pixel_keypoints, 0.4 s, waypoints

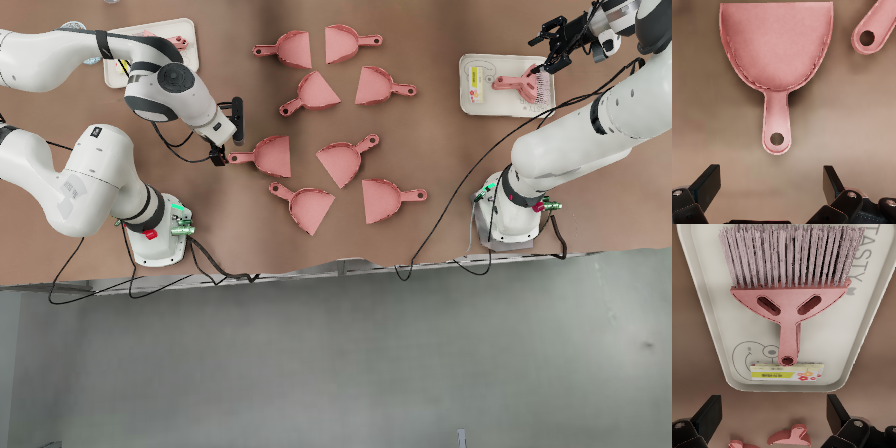R 577 -491 1157, -55 16 82, -2 98 -21, 89. L -323 -222 1137, 1 22 98, 7 97 -22, 88. Camera 1161, -1 -22 -98

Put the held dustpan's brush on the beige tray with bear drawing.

R739218482695230483698275483 L377359500390415499390359500
